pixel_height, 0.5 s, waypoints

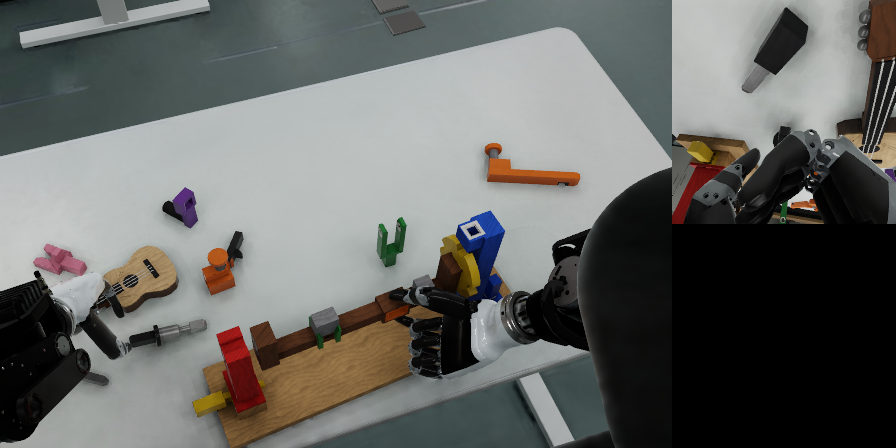R 68 763 424, -76 7 64, 2 100 -8, 27, tips -46 122 179, -52 173 196, -52 124 145, -72 130 134, -91 136 124. L -266 810 414, 58 81 10, -35 14 93, 47, tips 51 105 186, 54 186 196, 55 125 144, 76 130 135, 96 133 126. Camera 858, 0 82 58, 100 0 0

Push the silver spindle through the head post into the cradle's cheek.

R395304095500501499473i500500500 L123330048500500500505t500500500i500499500
